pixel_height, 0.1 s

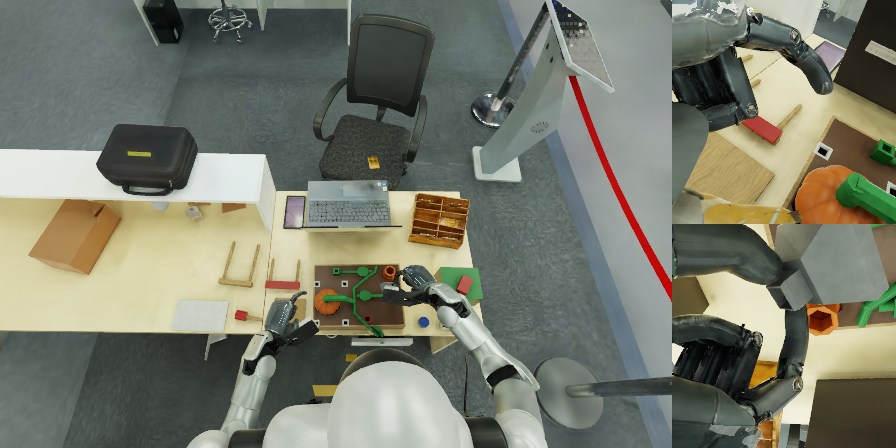R 195 1125 350, -42 91 2, -29 -16 94, 15, tips 29 115 122, 18 138 134, 2 107 74, -20 110 78, -39 109 74. L -100 1106 273, 66 70 26, 23 14 -96, 73, tips 55 -93 124, 67 -176 125, 28 -105 68, 7 -114 72, -12 -119 68. Camera 1291, -1 89 46, 100 1 0

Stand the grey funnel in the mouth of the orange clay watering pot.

R388289175497501512485t500499501i500499500m500500500 L309308186501499492505t500499500i500501500
